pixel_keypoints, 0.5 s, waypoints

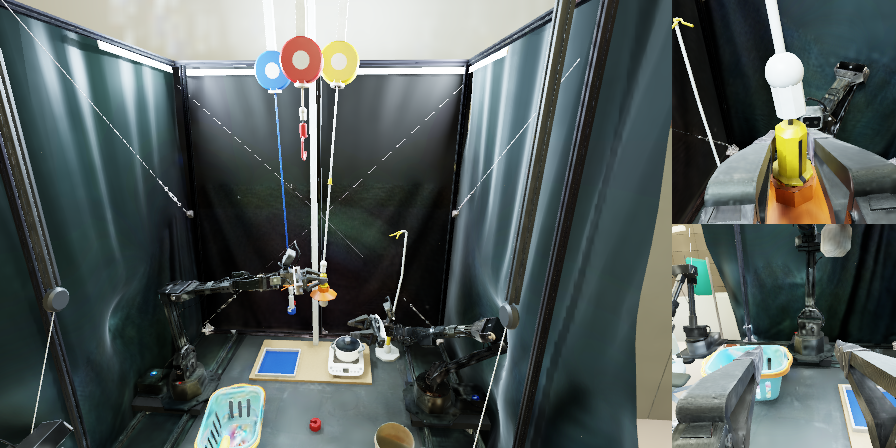R 55 376 1160, -97 -19 -18, -12 -28 95, 57. L -42 194 1148, 99 -6 15, 16 28 -95, 20. Camera 1026, 1 -96 -28

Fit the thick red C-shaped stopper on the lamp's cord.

R538741449505766465505737477 L455586500489583508488580492
